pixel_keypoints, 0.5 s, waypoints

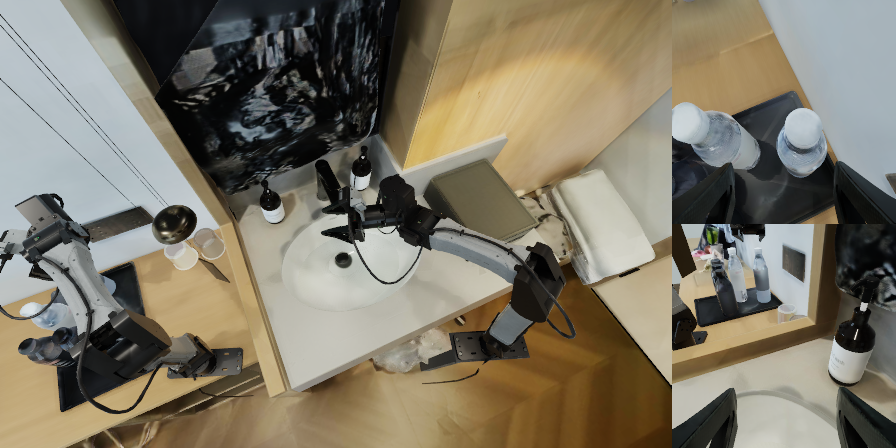R -22 -6 809, -97 10 20, 0 -88 47, 60. L -664 97 764, -73 37 58, -5 -87 50, 59. Camera 889, 0 -46 -89

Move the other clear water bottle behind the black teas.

R539487500491516502491478499 L229535519228532528214582527
